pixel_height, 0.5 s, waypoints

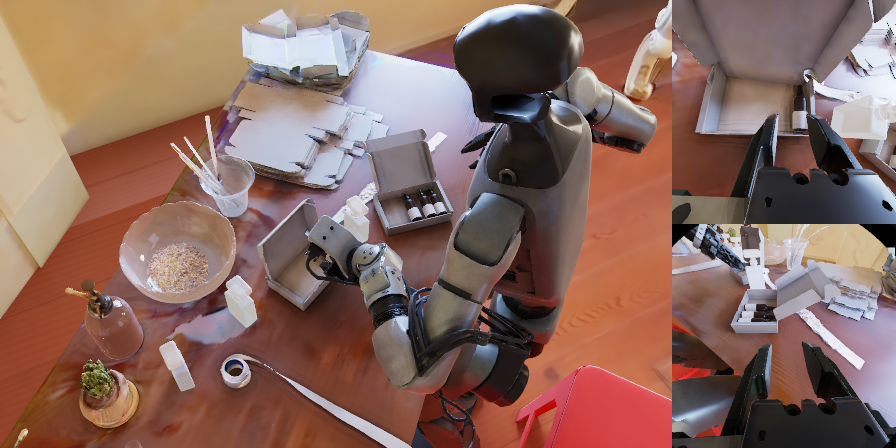R 257 951 845, -89 38 -26, -28 1 96, 33. L -13 963 625, -46 70 54, 59 -22 78, 31. Camera 1005, 0 81 59, 100 0 0

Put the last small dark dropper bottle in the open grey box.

R470158054500500500499 L327260025500501502501
